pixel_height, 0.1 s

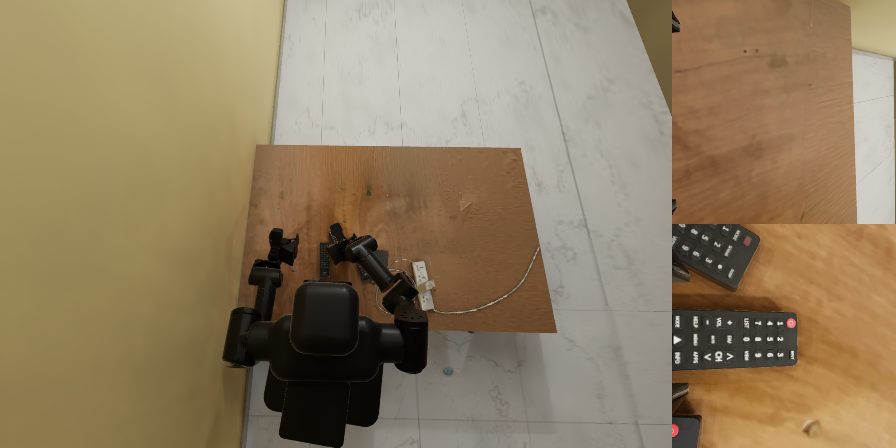R 10 1479 346, -17 94 30, 90 2 44, 69. L -249 1384 398, 12 58 81, 99 0 -14, 105. Camera 1509, 0 95 30, 100 1 0

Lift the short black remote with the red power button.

R339246024501499499494
